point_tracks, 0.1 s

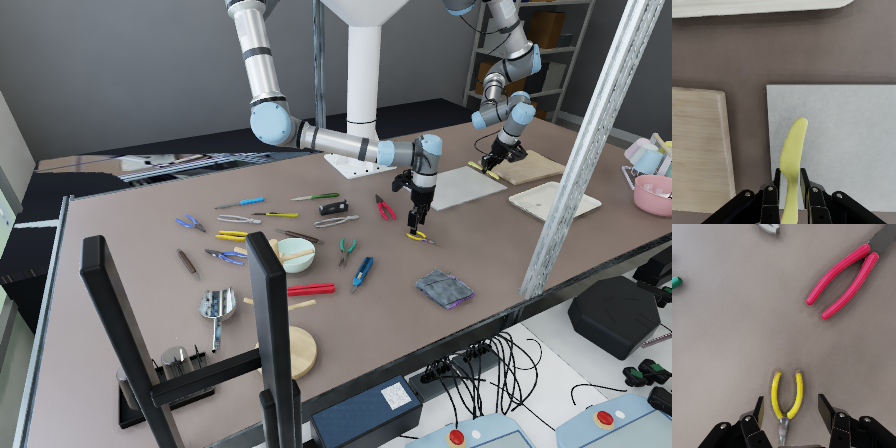R 283 13 1328, 0 83 56, 54 -47 69, 70. L 656 -235 1658, -15 61 78, -89 26 -38, 27. Camera 789, 0 -83 -56
0: (421.7, 197.8, 1.260)
1: (412.0, 234.0, 1.297)
2: (422.3, 221.6, 1.359)
10: (500.4, 148.8, 1.565)
11: (482.9, 171.0, 1.650)
12: (490.8, 168.7, 1.667)

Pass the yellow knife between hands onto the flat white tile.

0: (421.3, 198.2, 1.258)
1: (411.5, 234.4, 1.294)
2: (421.9, 222.0, 1.357)
10: (499.4, 150.1, 1.571)
11: (484.3, 171.5, 1.661)
12: (487.7, 170.5, 1.668)
